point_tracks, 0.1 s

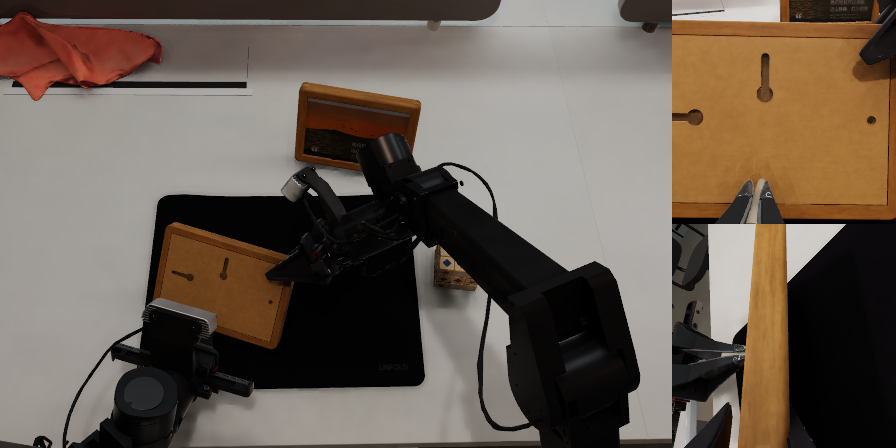R -68 56 853, -88 39 28, 20 -24 95, 29. L -160 124 856, 25 -59 77, 96 25 -13, 6. Camera 857, 3 -50 -87
0: (367.4, 232.0, 0.819)
1: (275.3, 276.0, 0.830)
2: (286.1, 263.9, 0.876)
10: (164.0, 400.7, 0.764)
11: (216.9, 327.2, 0.854)
12: (197.3, 321.6, 0.858)

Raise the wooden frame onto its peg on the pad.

0: (366.3, 233.3, 0.823)
1: (278.0, 273.6, 0.847)
2: (282.4, 268.7, 0.866)
10: (164.3, 400.6, 0.764)
11: (214.9, 326.3, 0.854)
12: (199.8, 322.0, 0.857)
